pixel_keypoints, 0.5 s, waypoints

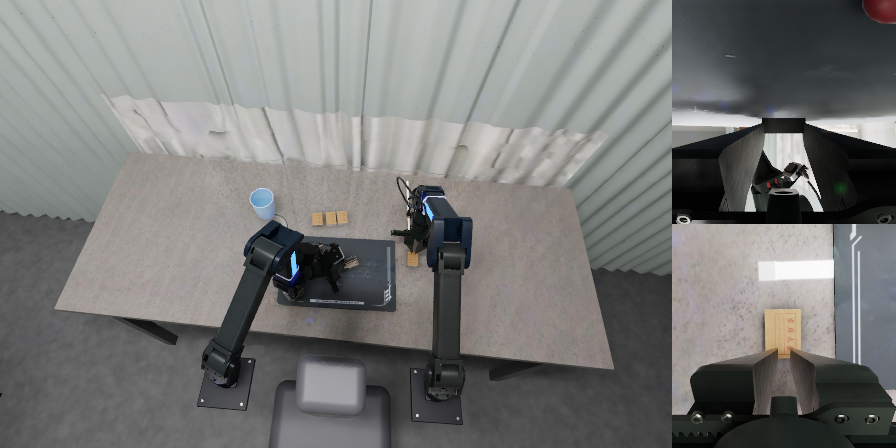R 257 89 1224, -3 69 73, -99 -10 6, 11. L 25 137 1230, 77 -5 63, -41 -80 44, 31. Camera 1161, 0 -48 -88

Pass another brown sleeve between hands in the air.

R585505504583543503571540504 L478569500505554498510570502
